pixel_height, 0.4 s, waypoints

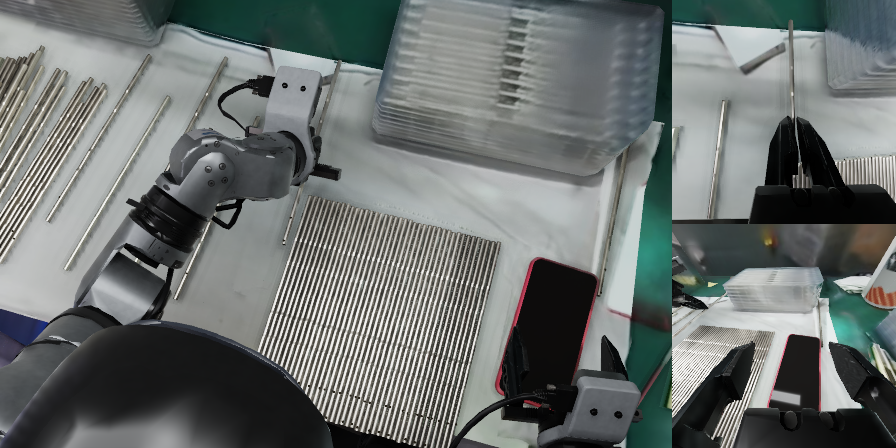R 218 636 72, 9 33 94, 99 4 -11, 80. L -28 710 315, 25 82 51, 96 -13 -26, 5. Camera 747, 0 96 29, 100 0 0

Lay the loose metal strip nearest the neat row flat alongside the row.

L275230038500503499496
